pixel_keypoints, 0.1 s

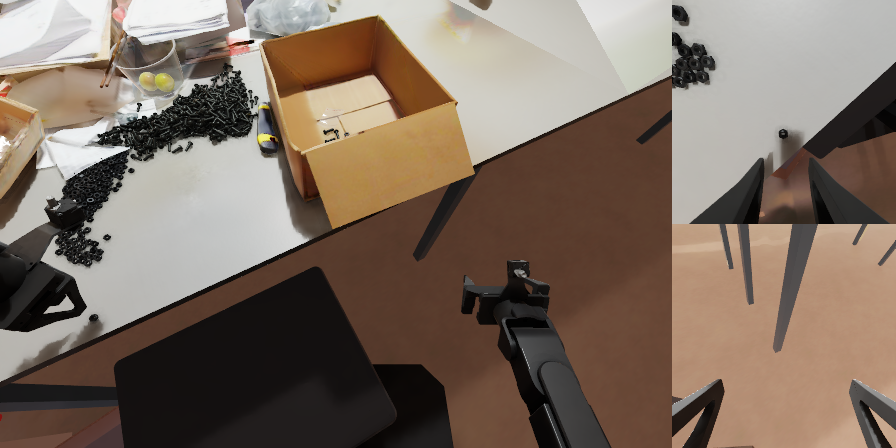R 320 116 611, 11 -44 89, 99 -4 -15, 99. L -355 104 391, 1 49 87, 92 34 -20, 34. Base. Camera 455, -1 -50 -87

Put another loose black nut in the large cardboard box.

R680648500625585500686584500 L141579519250637513216612514
